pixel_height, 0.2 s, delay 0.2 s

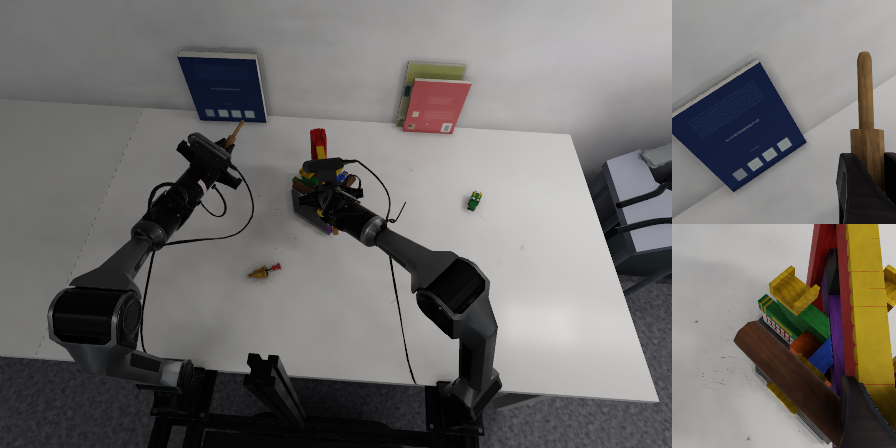R -4 783 555, -12 71 69, 99 0 17, 18. L -231 682 601, 29 23 93, 81 45 -37, 15. Camera 948, 2 86 51, 100 -2 0

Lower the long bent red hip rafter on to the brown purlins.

R327191165500500500482 L223131241475489543485
